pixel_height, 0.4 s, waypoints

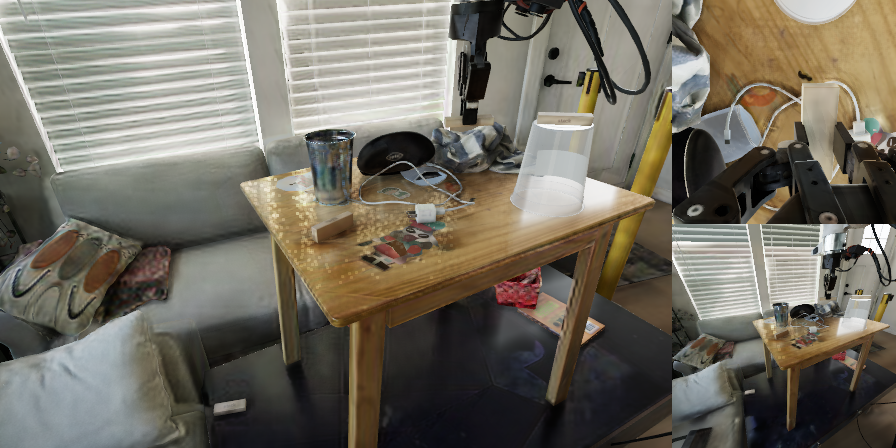R 207 156 638, 2 100 1, -13 1 -99, 24. Camera 310, -3 48 88, 100 7 0

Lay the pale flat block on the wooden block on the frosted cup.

R544077208498500502476
